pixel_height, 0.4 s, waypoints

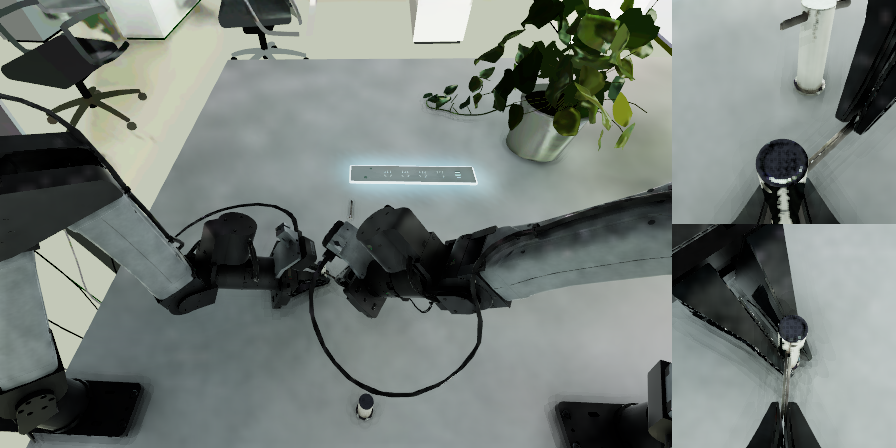R -3 508 283, -60 71 37, 51 -1 86, 5. L -42 542 310, 88 43 18, 20 -1 -98, 14. Camera 565, -2 78 62, 100 3 0

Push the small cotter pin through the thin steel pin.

R336272071499487500495 L321275022501499500486
